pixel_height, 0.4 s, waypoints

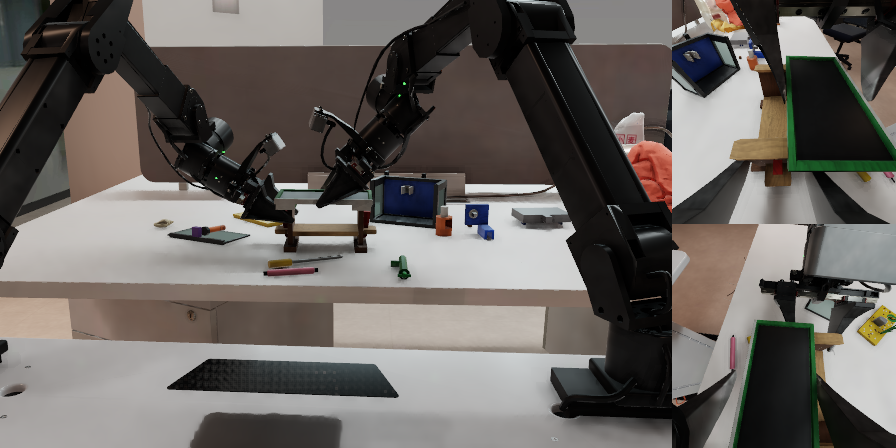R -18 167 897, -71 70 -1, 0 1 100, 87. L -78 208 951, 87 50 -4, -5 0 -100, 56. Camera 264, 0 23 97, 100 0 0

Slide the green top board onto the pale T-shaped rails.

R326195095502502499499 L288213056500500500459
